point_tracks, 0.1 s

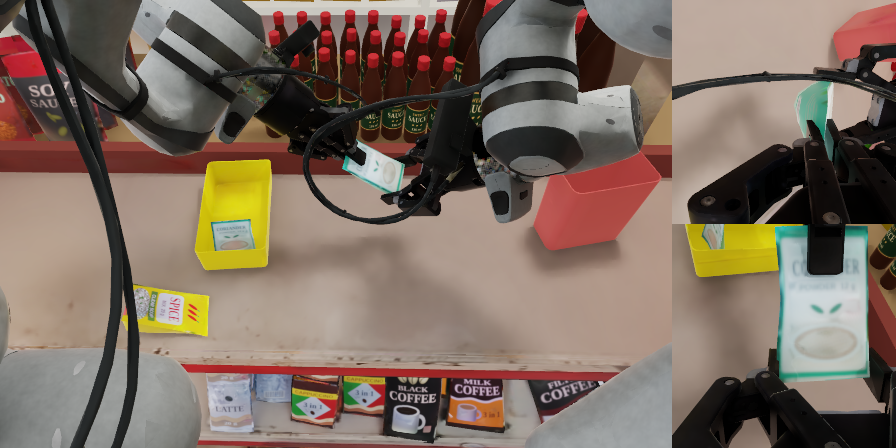R 88 -66 789, -67 13 73, 29 -86 41, 62. L 29 -98 756, 72 46 51, 66 -25 -71, 7. Camera 716, -2 -63 -78
0: (459.2, 164.8, 0.701)
1: (386.7, 203.8, 0.772)
2: (399.4, 159.8, 0.806)
10: (293.5, 111.0, 0.695)
11: (362.1, 154.6, 0.747)
12: (349.5, 160.8, 0.766)

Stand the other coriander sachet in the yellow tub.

0: (459.2, 164.7, 0.702)
1: (384.5, 211.1, 0.767)
2: (401.2, 153.1, 0.811)
10: (293.5, 110.9, 0.695)
11: (360.4, 155.4, 0.749)
12: (351.2, 160.0, 0.764)
